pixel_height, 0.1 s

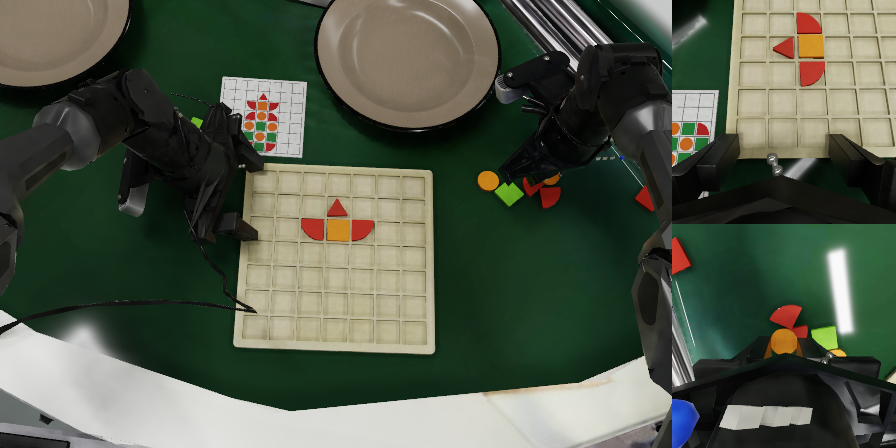R 292 824 398, 3 100 3, -89 4 -46, 24. L -56 842 360, 50 87 -2, -4 0 -100, 76. Camera 865, 5 93 36, 100 -5 0

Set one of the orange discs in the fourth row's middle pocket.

R517163049499511503488 L247209007495500502501
